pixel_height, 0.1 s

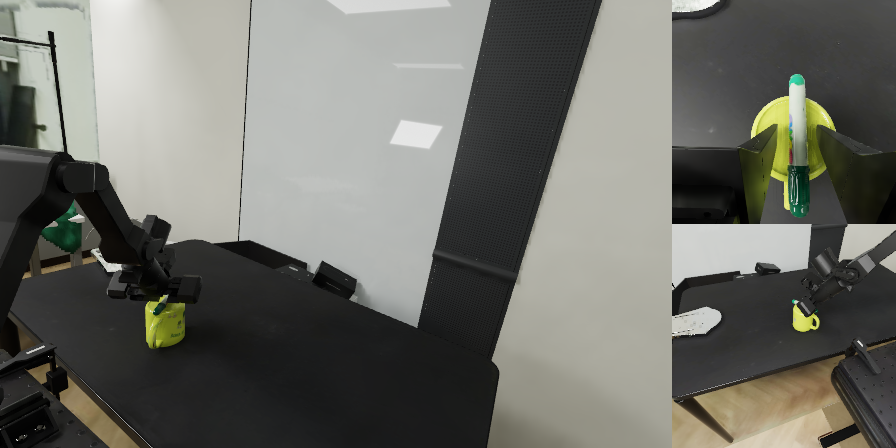R -357 443 717, -3 77 63, 100 -1 7, 35. Camera 553, 4 27 96, 99 -13 0

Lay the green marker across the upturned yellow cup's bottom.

R166299110500500500499
